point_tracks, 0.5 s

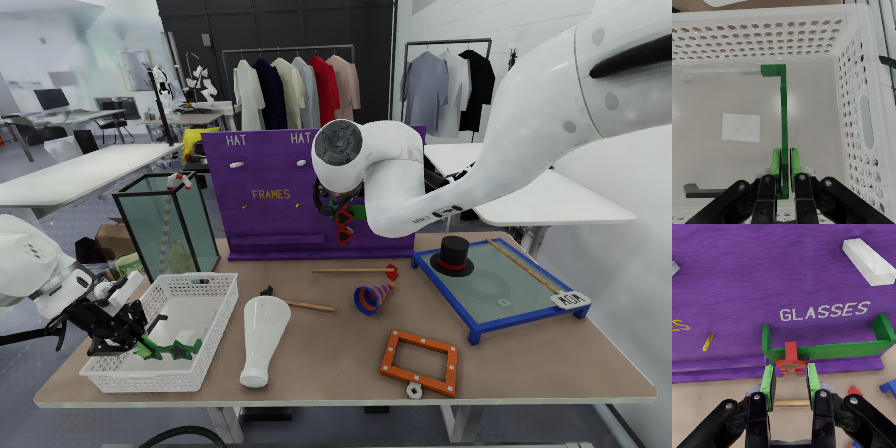R 19 -73 762, 4 11 99, 100 -1 -4, 30. L -402 262 631, 53 75 40, -3 49 -87, 7. Camera 558, -4 -87 -48
0: (342.2, 183.8, 0.643)
1: (333.6, 195.5, 0.763)
2: (353.0, 195.3, 0.761)
10: (97.7, 312.0, 0.583)
11: (142.2, 353.2, 0.619)
12: (149.7, 342.2, 0.643)

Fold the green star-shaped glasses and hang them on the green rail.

0: (351.6, 183.1, 0.614)
1: (339.0, 196.9, 0.733)
2: (359.2, 198.3, 0.732)
10: (89.2, 298.2, 0.565)
11: (136.8, 339.8, 0.604)
12: (142.7, 331.9, 0.622)
